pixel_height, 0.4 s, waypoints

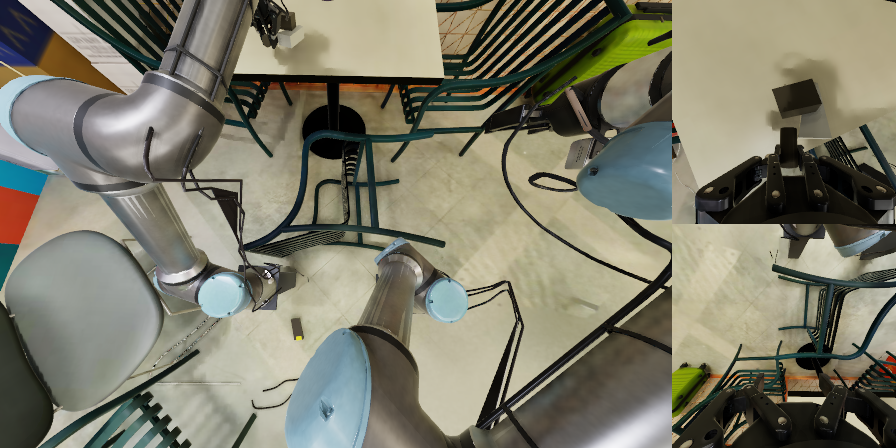R 366 346 291, 0 88 47, -100 0 1, 88. L -209 433 684, 3 100 6, 90 0 -45, 29. Camera 1250, -1 97 23, 100 1 0

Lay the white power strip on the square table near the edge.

R508129904 L271046802500500500471
